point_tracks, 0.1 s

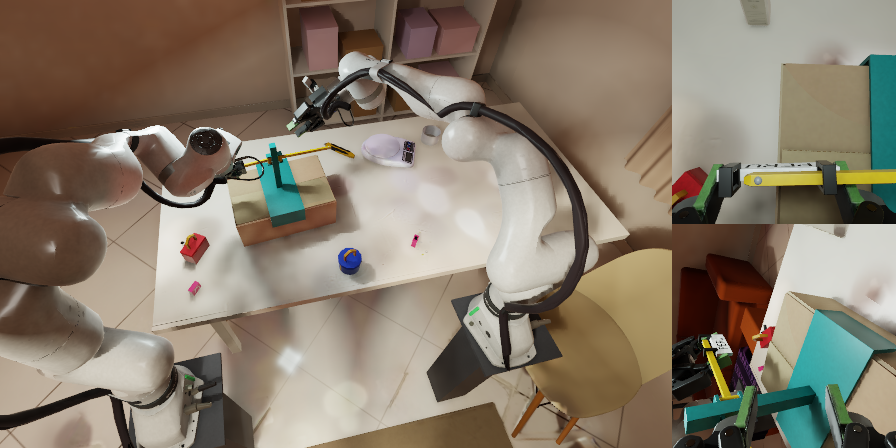R -141 -319 1233, -80 57 21, 34 13 93, 50. L -352 -139 1142, -19 14 97, 93 -30 22, 75. Camera 1084, 0 -59 -81
0: (322.4, 107.8, 1.209)
1: (289.9, 126.2, 1.201)
2: (299.0, 133.9, 1.266)
10: (219.2, 169.0, 1.025)
11: (239.0, 175.7, 1.153)
12: (209.0, 184.1, 1.132)

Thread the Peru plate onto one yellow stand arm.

0: (322.5, 107.7, 1.208)
1: (289.9, 126.2, 1.200)
2: (299.1, 133.9, 1.266)
10: (221.1, 168.9, 1.026)
11: (234.4, 177.3, 1.149)
12: (217.0, 182.0, 1.137)
